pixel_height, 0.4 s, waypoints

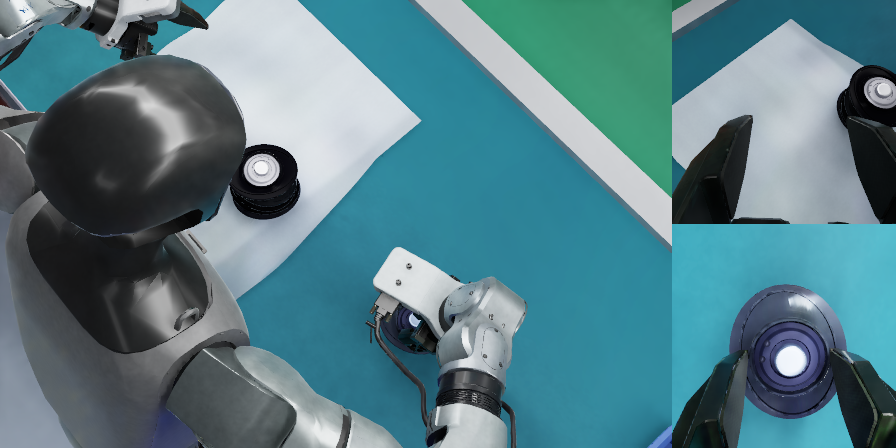R 90 1169 331, -33 92 22, 56 0 83, 43. L -152 1071 609, 79 61 -4, -6 0 -100, 54. Camera 1230, 0 94 35, 100 0 0

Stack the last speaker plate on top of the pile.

R318211111500495496485 L197049159500500500501
